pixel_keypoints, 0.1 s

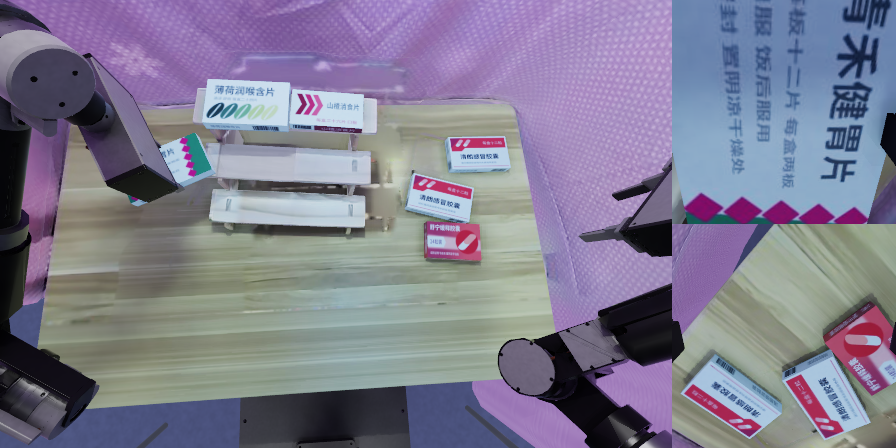R 400 -13 424, -2 21 98, -70 70 -16, 82. L -278 -93 474, -11 15 98, -48 -88 8, 69. Camera 595, 5 -22 -98

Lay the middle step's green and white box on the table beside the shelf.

R867447500788452500751523500 L264369531300389521328447525
